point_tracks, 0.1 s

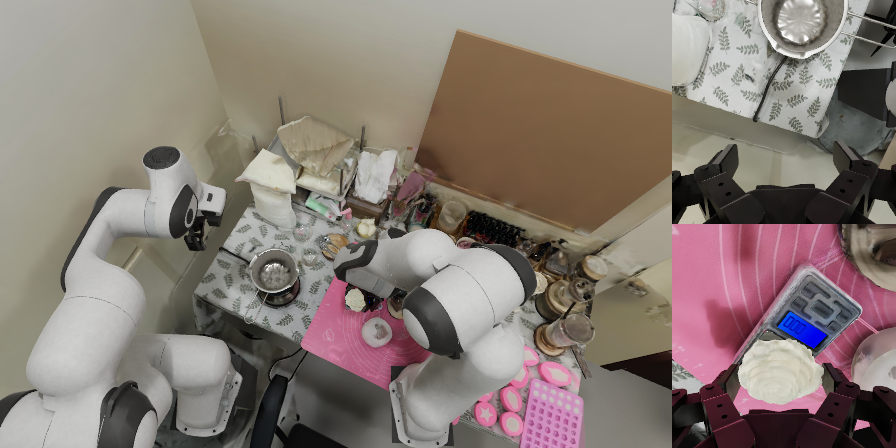R 66 239 1239, -30 63 71, 59 71 -38, 71. L -349 22 1047, -3 47 88, -7 88 -47, 85. Camera 1244, 2 -46 -89
0: (370.6, 279.0, 1.153)
1: (348.2, 288.1, 1.256)
2: (365.9, 310.5, 1.221)
10: (192.7, 210.0, 0.941)
11: (201.3, 250.1, 1.022)
12: (210.0, 215.2, 1.071)

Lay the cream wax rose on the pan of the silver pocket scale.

0: (369.4, 278.3, 1.157)
1: (345.7, 285.2, 1.262)
2: (366.1, 311.0, 1.224)
